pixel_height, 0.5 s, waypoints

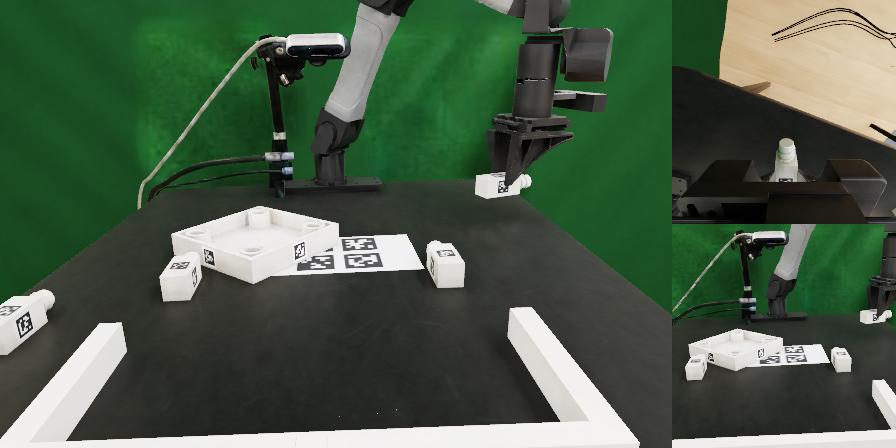R 252 182 766, -2 100 2, 35 3 -94, 26. Camera 251, -1 31 95, 100 3 0

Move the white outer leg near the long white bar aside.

R518189058500457498488
